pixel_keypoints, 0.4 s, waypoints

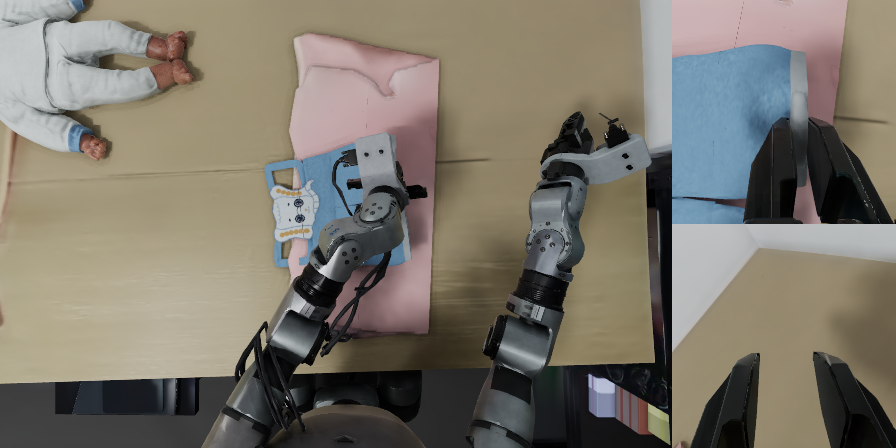R 378 -151 559, 49 -76 42, 60 64 47, 29. L 92 -95 594, 22 -59 78, 93 -11 -34, 9. Camera 713, -2 -1 -100

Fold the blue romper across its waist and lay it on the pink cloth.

R724437500736334498746374502 L576493495597429486585431486
